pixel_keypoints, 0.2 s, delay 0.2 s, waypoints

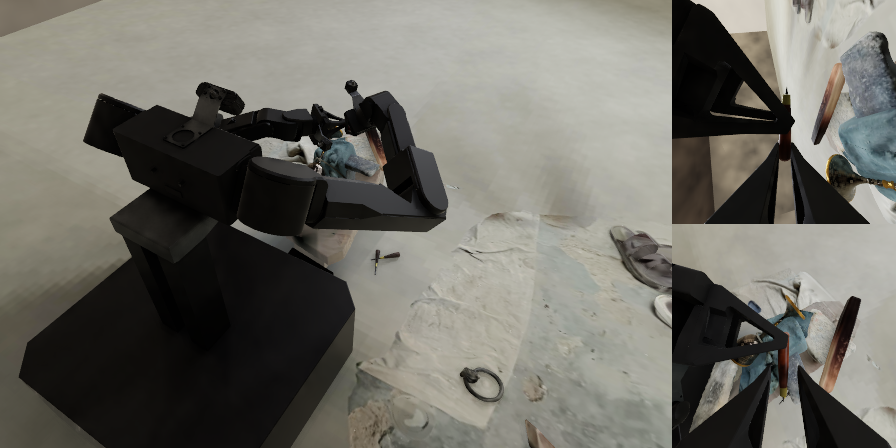R 47 -276 1325, -37 16 91, 83 -39 40, 30. L 16 -296 1346, 89 -14 43, -23 67 71, 12. Camera 1190, 1 -71 -70

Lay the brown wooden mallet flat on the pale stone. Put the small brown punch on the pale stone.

R533336501510364503522357500 L468353500504354497506346504
